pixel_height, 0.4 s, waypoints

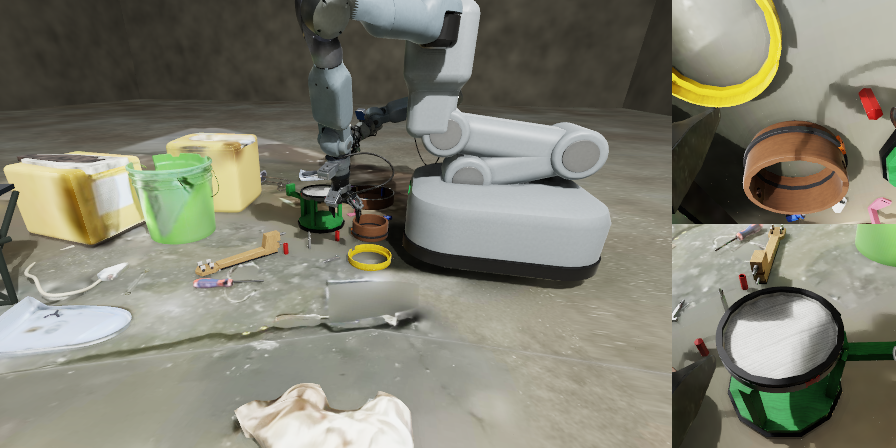R 6 331 1489, -59 50 -63, -73 0 68, 101. L 36 464 1099, 14 97 22, -85 0 52, 94. Camera 603, 0 40 92, 100 0 0

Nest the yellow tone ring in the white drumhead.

R337157272 L347225130500499500508
